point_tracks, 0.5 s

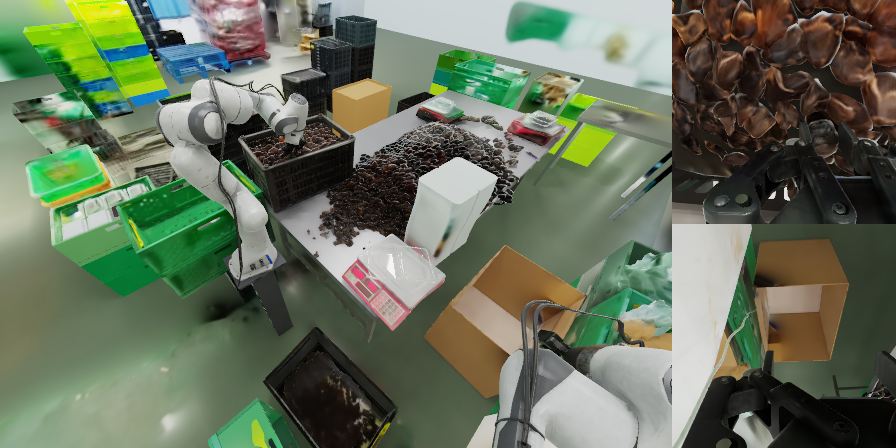R 493 297 532, 37 37 85, -60 -60 52, 87. L -228 -365 1302, -23 40 89, 79 -46 41, 30. Camera 994, 0 -67 -74
0: (594.8, 370.3, 0.429)
1: (594.1, 386.2, 0.504)
2: (539.7, 341.3, 0.560)
10: (294.5, 138.2, 1.195)
11: (296.7, 152.8, 1.312)
12: (288.5, 156.1, 1.291)

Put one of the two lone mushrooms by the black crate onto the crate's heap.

10: (294.2, 138.3, 1.194)
11: (296.5, 152.9, 1.311)
12: (288.2, 156.2, 1.290)
